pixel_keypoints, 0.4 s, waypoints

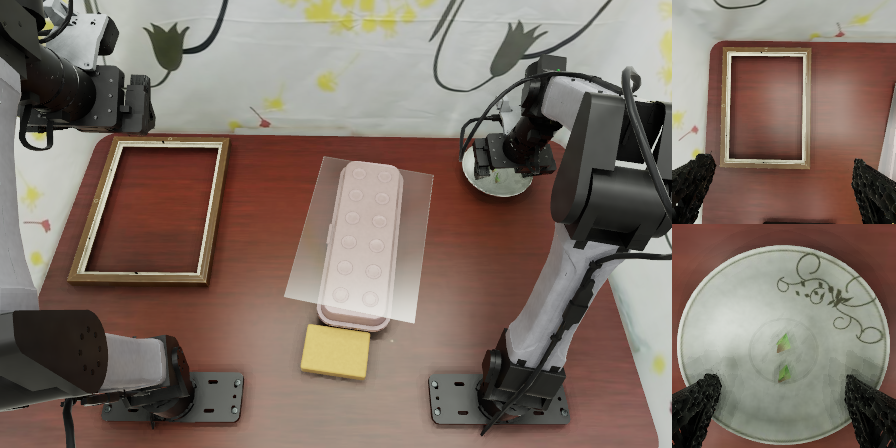R 311 -98 866, -2 33 94, 100 -4 3, 88. L -279 -131 569, 1 5 100, 100 3 -1, 94. Camera 732, 1 -50 -86

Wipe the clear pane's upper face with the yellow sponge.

R705345408636393415693375437 L217293500
